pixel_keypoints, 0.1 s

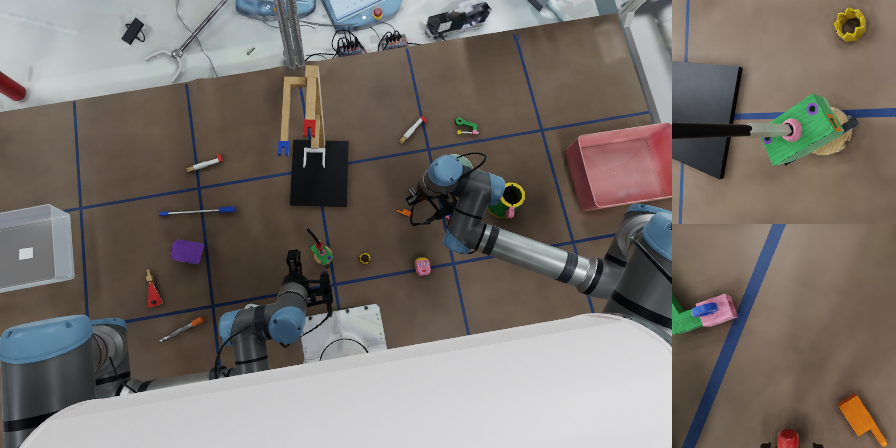R 275 -85 1330, -1 17 99, -86 50 -9, 30. L -104 123 1186, 2 -33 94, 15 93 33, 82. Camera 1347, -1 -18 -98

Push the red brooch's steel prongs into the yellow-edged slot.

R593449509592455508577470508 L460593500467585499461541501
